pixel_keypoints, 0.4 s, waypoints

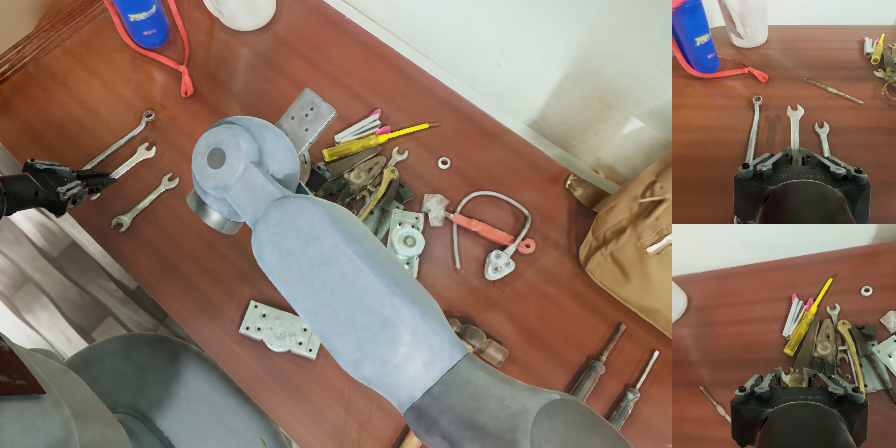R -35 -93 760, 16 -14 98, 75 66 -3, 29. L -356 -72 801, 49 -21 84, 72 64 -26, 10. Camera 751, 0 -39 -92

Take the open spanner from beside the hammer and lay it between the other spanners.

R460361552481363546494409537 L207461541282448538274437535
